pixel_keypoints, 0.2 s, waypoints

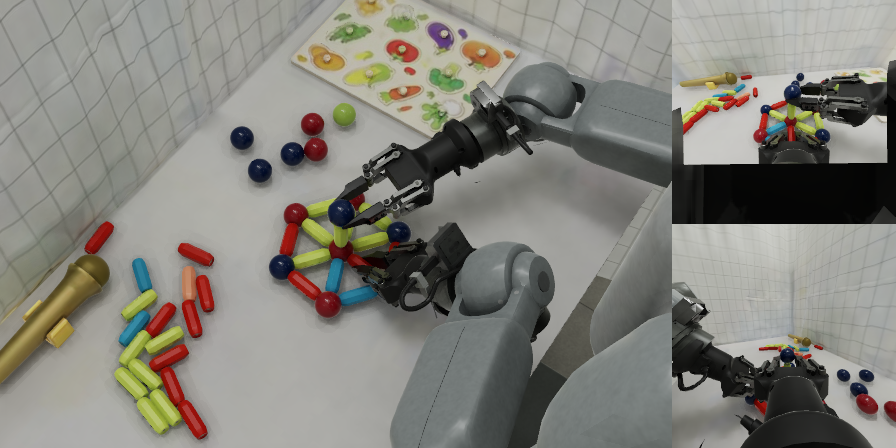R 10 -13 1105, -85 51 -11, -50 -74 44, 35. L 34 56 1161, -55 -5 83, 66 -64 40, 18. Camera 1041, 0 -52 -85

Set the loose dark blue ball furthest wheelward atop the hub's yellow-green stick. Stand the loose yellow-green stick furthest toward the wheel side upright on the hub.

R584421505511498512504482498 L580574500530554497520569503
